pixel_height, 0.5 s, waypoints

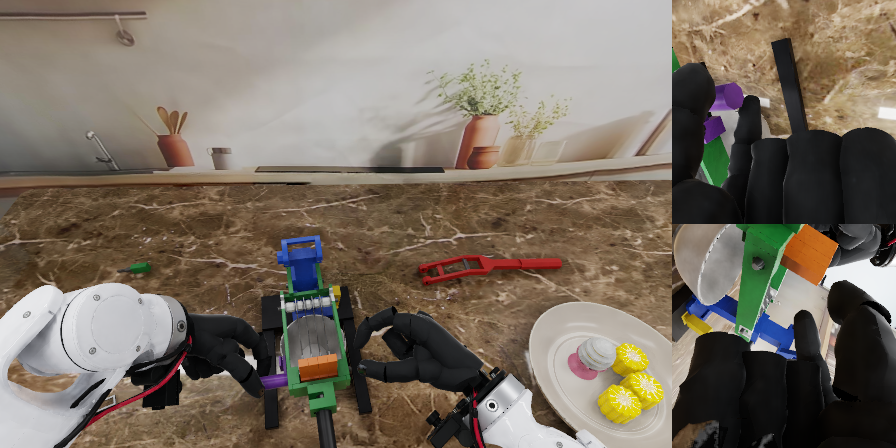R 33 468 218, -98 -20 -8, 13 -21 -97, 19, tips 8 -134 197, 17 -156 186, -25 -133 94, -8 -135 88, 8 -125 80. L -102 526 202, 79 45 -41, -10 76 64, 26, tips -8 132 199, 2 161 190, -23 131 94, -13 128 84, 4 124 76. Camera 625, 0 73 69, 100 0 0

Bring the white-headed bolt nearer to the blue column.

R361353157500500500503t500500500i500500500l500500500 L230362122501499500503
